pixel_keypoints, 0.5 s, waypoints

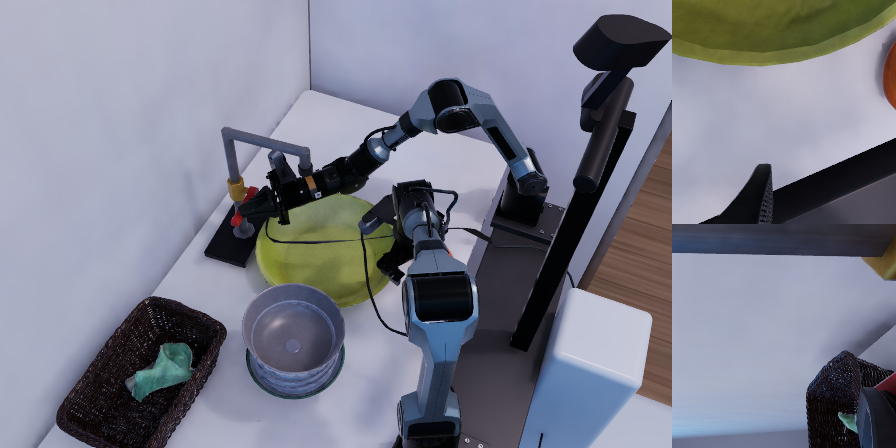R -182 -28 1320, -93 33 -15, 8 58 81, 0. L 149 72 1276, 10 53 84, 70 -64 32, 99. Camera 1186, 0 -63 -78

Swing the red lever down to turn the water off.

R488409515431422502434450527 L600481534616501532573558533
